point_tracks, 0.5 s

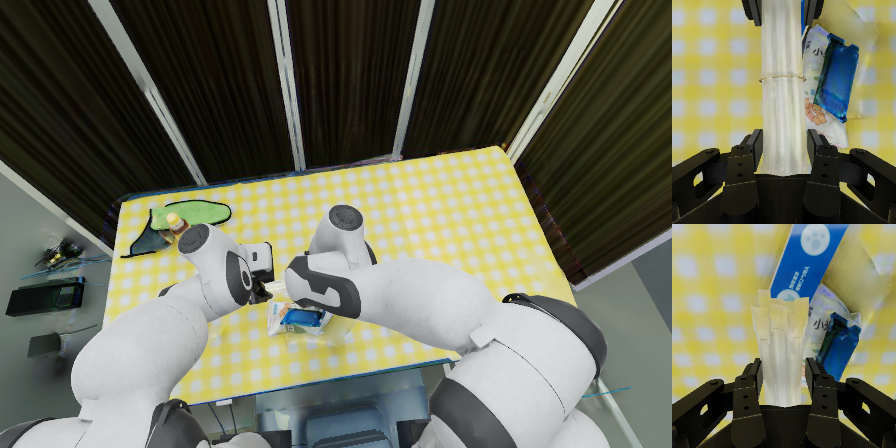R -61 148 1024, -24 49 84, 16 87 -47, 38. L -184 166 1014, 27 42 86, 16 87 -47, 39. Camera 1110, -1 -47 -88
0: (323.0, 260.8, 0.924)
1: (311.9, 269.4, 1.037)
2: (314.7, 289.7, 1.010)
10: (244.9, 272.4, 0.910)
11: (267.3, 297.4, 1.000)
12: (265.7, 276.3, 1.028)

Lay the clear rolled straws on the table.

0: (322.8, 260.5, 0.923)
1: (310.9, 263.0, 1.045)
2: (315.4, 296.0, 1.001)
10: (245.2, 272.3, 0.910)
11: (267.0, 290.3, 1.009)
12: (266.5, 283.1, 1.019)
